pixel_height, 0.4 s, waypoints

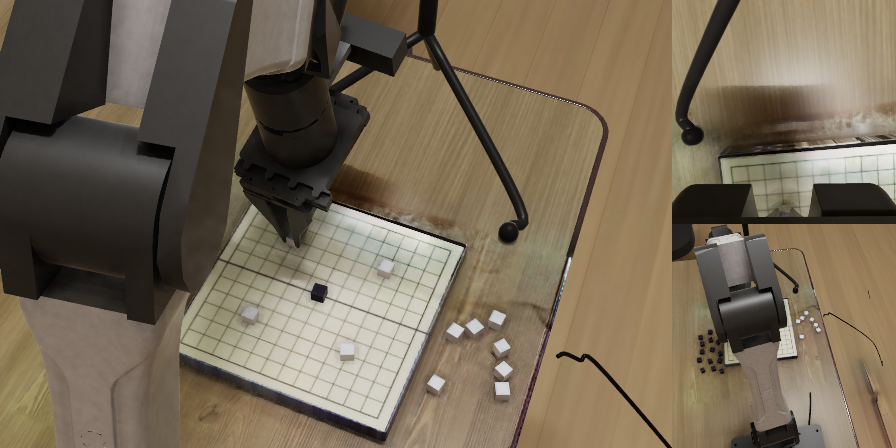R -37 666 495, 11 97 20, 89 -1 -46, 8. Camera 697, 0 80 60, 100 0 0

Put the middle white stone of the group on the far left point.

R292232031501500500497
